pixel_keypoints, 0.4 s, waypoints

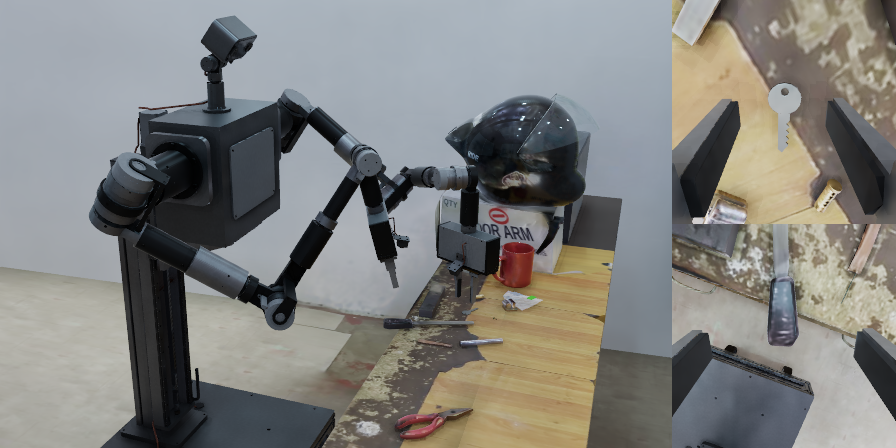R 131 118 1795, 26 90 34, 2 35 -94, 61. L 308 168 1884, 1 94 34, -65 -25 72, 38. Base. Camera 857, 0 -94 -34

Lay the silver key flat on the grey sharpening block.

R545506500556568498559587502 L632559511621623509637633512 B500500501
